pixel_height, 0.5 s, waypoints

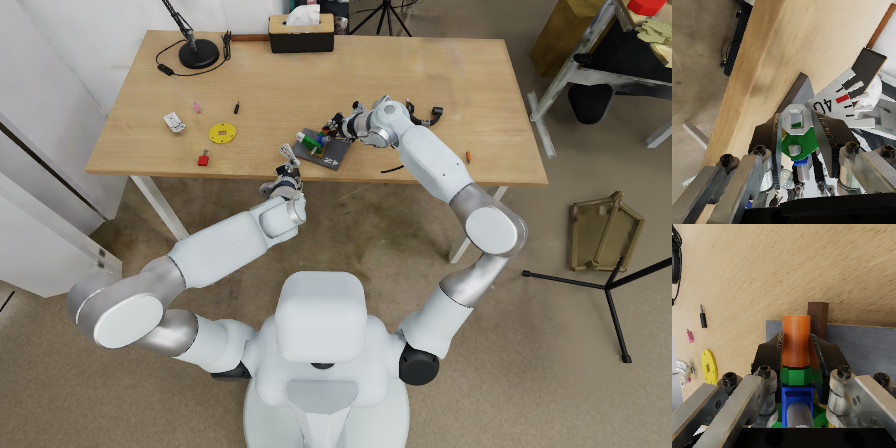R -23 832 777, -55 66 51, 63 73 -26, 20. L -115 837 648, 4 47 88, -46 -78 43, 23. Camera 877, 1 88 48, 100 -1 0

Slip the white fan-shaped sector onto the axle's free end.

R326131045500500501488 L305165042514488482488
